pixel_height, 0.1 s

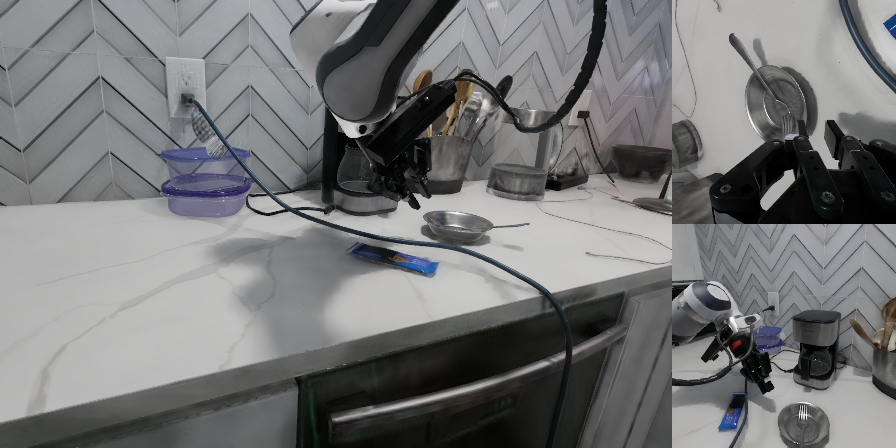R 157 175 693, 58 77 26, -69 64 -35, 20. Camera 262, 2 32 95, 100 -6 0

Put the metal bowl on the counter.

R420197084503500499501
